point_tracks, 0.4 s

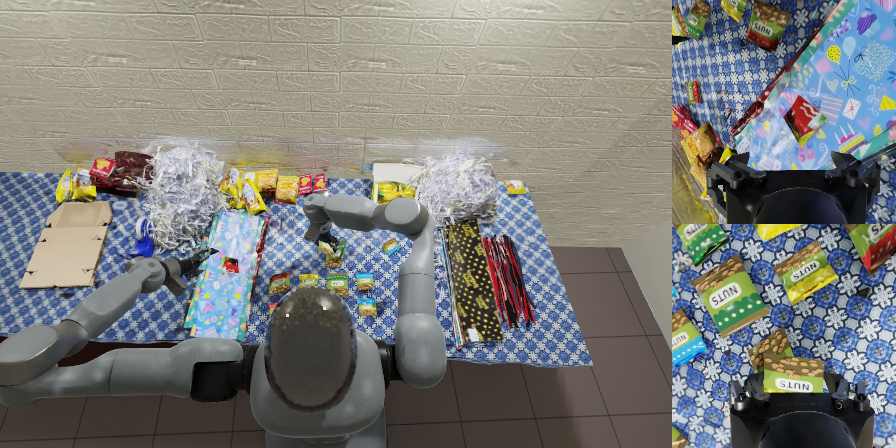R -38 103 1390, 7 53 85, -89 -35 29, 74. L -461 136 1266, 30 -5 95, -64 73 24, 101. Camera 1339, 1 -48 -88
0: (323.9, 234.5, 1.288)
1: (337.1, 253.5, 1.377)
2: (316.6, 245.0, 1.404)
10: (188.4, 266.1, 1.152)
11: (202.6, 272.3, 1.280)
12: (220.6, 249.1, 1.251)

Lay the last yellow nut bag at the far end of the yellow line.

0: (313.0, 238.9, 1.284)
1: (327.7, 255.1, 1.378)
2: (306.4, 250.7, 1.396)
10: (188.4, 266.1, 1.152)
11: (202.6, 272.3, 1.280)
12: (220.6, 249.0, 1.251)
